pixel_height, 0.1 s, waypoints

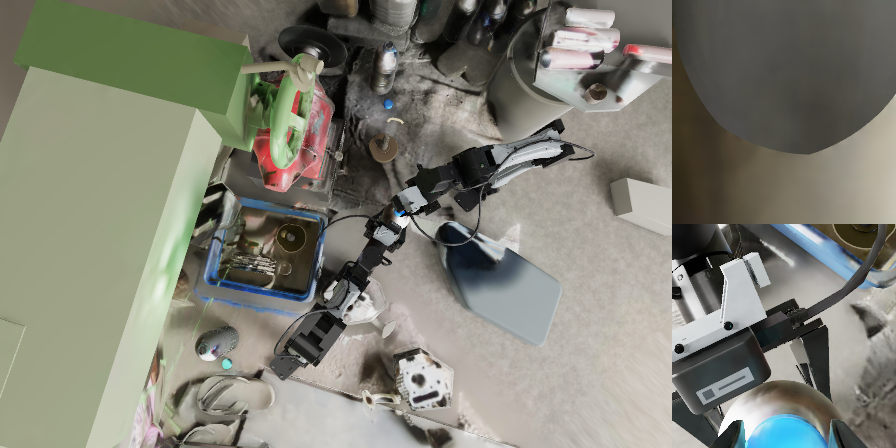R 173 1214 208, -59 74 -33, -52 -2 86, 29. L 171 1354 206, 52 21 83, 85 1 -53, 75. Camera 1502, 0 99 14, 100 0 0

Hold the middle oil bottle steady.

R400209271500562495489 L394218148500500500459
